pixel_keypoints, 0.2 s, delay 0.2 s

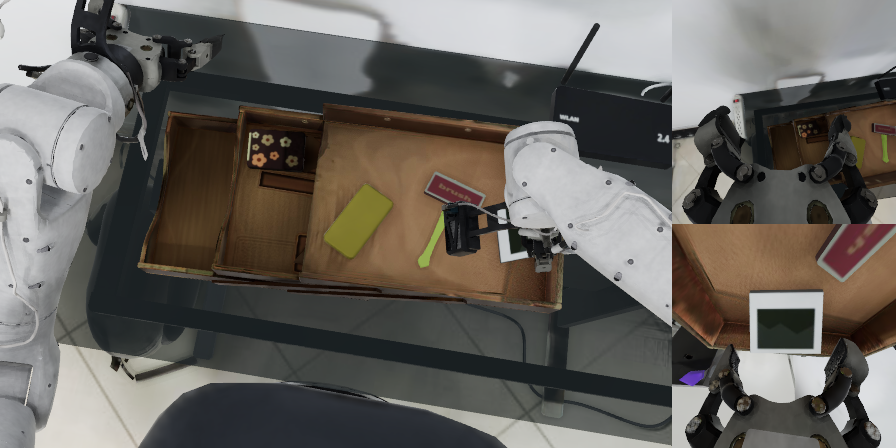R 283 3 926, 25 23 94, -5 -97 24, 120. L -196 -230 757, 24 -63 73, 95 29 -6, 120. Camera 1068, 0 -24 -97

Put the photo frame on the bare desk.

R703471503705546510697459495
